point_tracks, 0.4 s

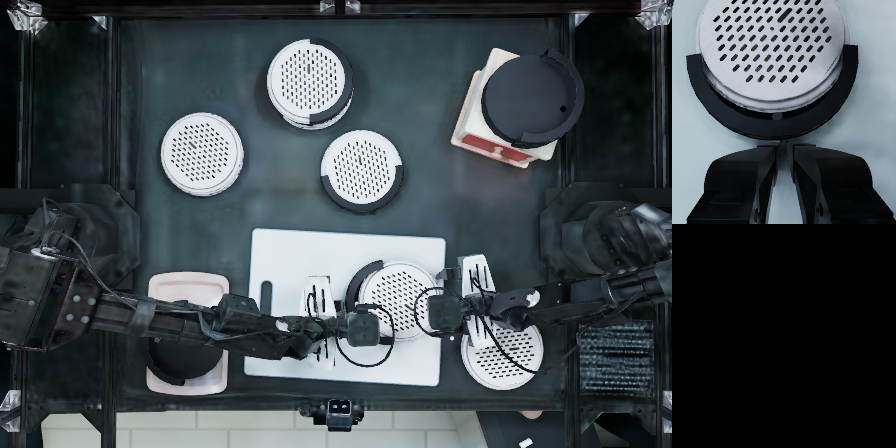R 197 129 841, -41 6 91, 11 99 -2, 51. L 9 158 834, 46 0 89, 6 100 -3, 3. Camera 867, -1 -3 -100
0: (489.6, 299.9, 0.731)
1: (440.9, 274.8, 0.841)
2: (445.4, 313.4, 0.840)
10: (306.5, 323.4, 0.727)
11: (341.1, 317.3, 0.833)
12: (340.3, 304.3, 0.834)

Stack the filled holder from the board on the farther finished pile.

0: (471.1, 301.5, 0.725)
1: (423.5, 277.0, 0.834)
2: (427.8, 315.8, 0.832)
10: (308.5, 318.5, 0.731)
11: (342.0, 312.2, 0.838)
12: (341.1, 299.6, 0.838)
